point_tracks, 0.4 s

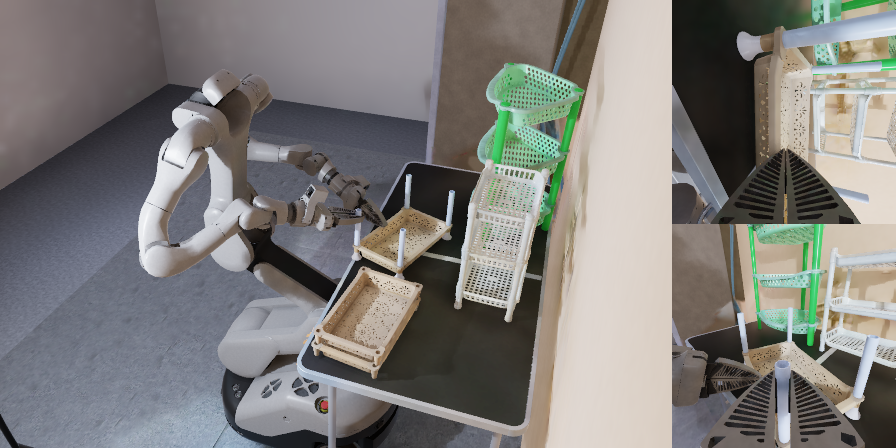R 72 -23 1962, 87 4 50, 41 52 -75, 16. L 165 -2 2117, 70 65 -29, 29 -64 -71, 0. Camera 1253, 0 -83 -56
0: (326.0, 215.0, 1.902)
1: (356.0, 214.0, 1.975)
2: (360.9, 219.7, 1.948)
10: (358.8, 201.4, 2.153)
11: (384.3, 221.6, 2.110)
12: (382.3, 225.3, 2.125)

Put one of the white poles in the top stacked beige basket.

0: (327.7, 212.9, 1.913)
1: (358.7, 213.5, 1.980)
2: (361.3, 216.6, 1.965)
10: (359.7, 199.8, 2.166)
11: (384.9, 220.2, 2.125)
12: (382.9, 223.8, 2.139)
